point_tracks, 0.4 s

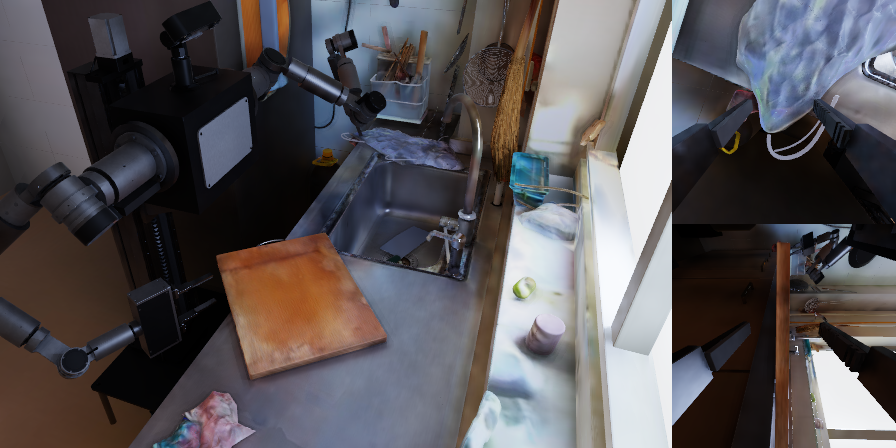R -293 152 1210, 72 -38 58, 1 -83 -56, 70. L 82 -342 1877, 33 77 55, 5 57 -82, 63. Camera 822, 0 -83 -56
0: (161.6, 315.1, 1.140)
1: (211.4, 304.6, 1.235)
2: (206.6, 274.9, 1.185)
10: (348.3, 98.2, 1.811)
11: (360.1, 133.3, 1.842)
12: (358.0, 123.6, 1.911)

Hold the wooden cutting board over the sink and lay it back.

0: (161.6, 315.2, 1.141)
1: (211.3, 304.6, 1.236)
2: (206.5, 274.9, 1.185)
10: (351.6, 90.0, 1.778)
11: (363.4, 125.8, 1.814)
12: (358.5, 116.1, 1.882)
